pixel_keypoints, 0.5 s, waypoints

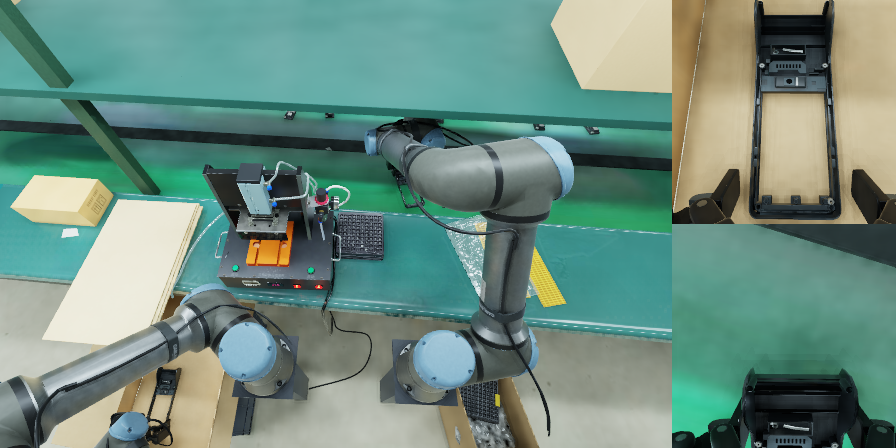R 251 -195 1198, 2 52 85, 98 -17 8, 71. L -586 641 1037, 3 12 99, 100 2 -3, 88. Camera 953, -2 -53 -85

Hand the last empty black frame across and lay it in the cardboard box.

R575426393560461406578461398 L254837297306800322271798323
